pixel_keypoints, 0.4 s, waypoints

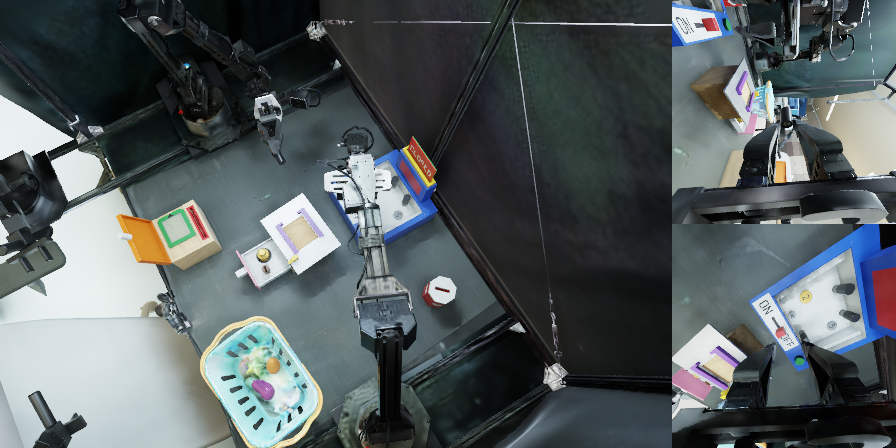R 48 -68 1131, 0 22 98, 100 -2 1, 36. L -142 -168 1083, 31 91 -28, 0 -29 -96, 18. Camera 1193, 0 -30 -95

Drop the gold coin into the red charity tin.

R537430550522446546546446546 L427332500439390503441399497
